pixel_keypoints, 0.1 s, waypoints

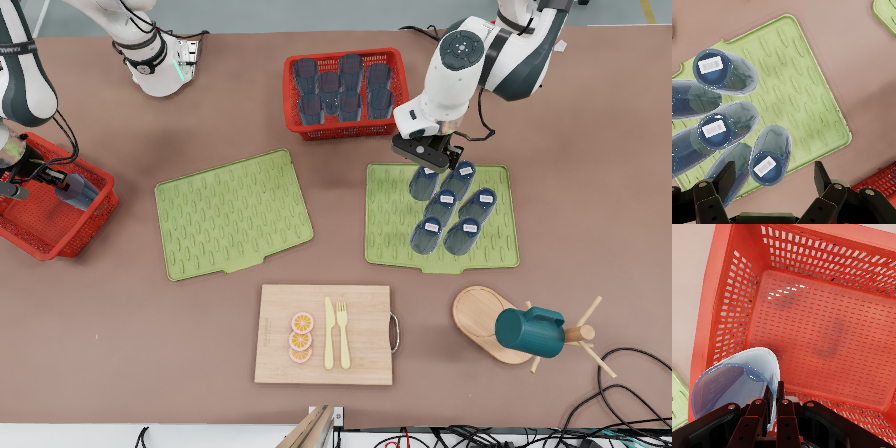R -703 -98 1033, 5 34 94, -97 -22 12, 8. L 209 -146 957, 3 37 93, -86 -46 21, 81. Camera 1040, -3 -35 -93

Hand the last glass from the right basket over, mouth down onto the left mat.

R174382438217423445209421444 L594354477560381479601414483
